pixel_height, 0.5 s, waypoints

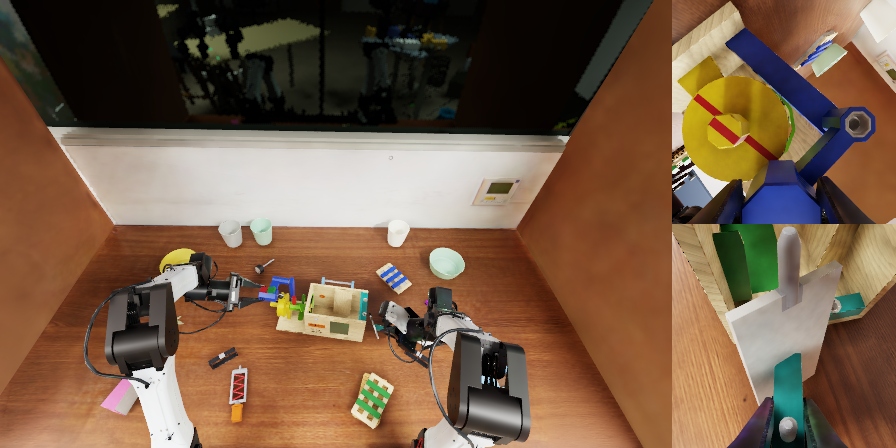R 163 826 373, -63 71 30, 37 -7 93, 12. L -195 776 455, 92 35 16, 9 -62 78, 34. Camera 886, 2 73 69, 100 -3 0

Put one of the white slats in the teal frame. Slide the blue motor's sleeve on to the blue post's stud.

R385329060500500500489 L263293110500502499466
